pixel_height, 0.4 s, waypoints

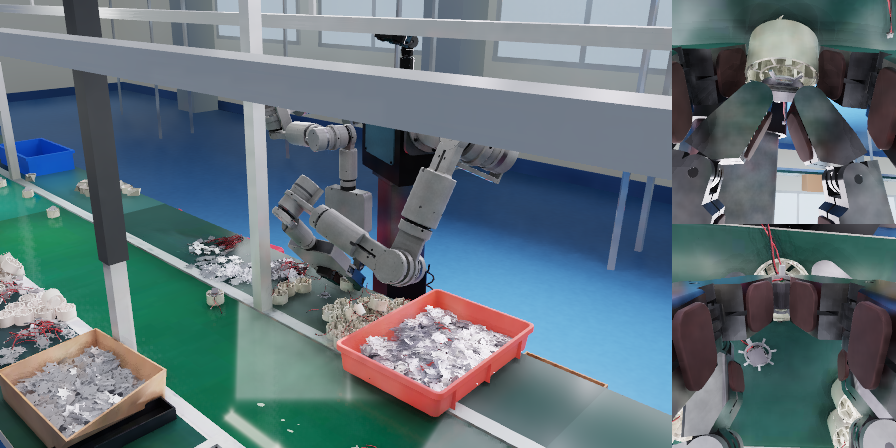R 39 836 1823, 1 100 -1, 74 -2 -68, 20. L 40 867 1829, 41 71 58, -82 1 57, 48. Camera 889, 0 34 94, 100 0 0

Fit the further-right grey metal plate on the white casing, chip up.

R348275051 L349283022500500500499
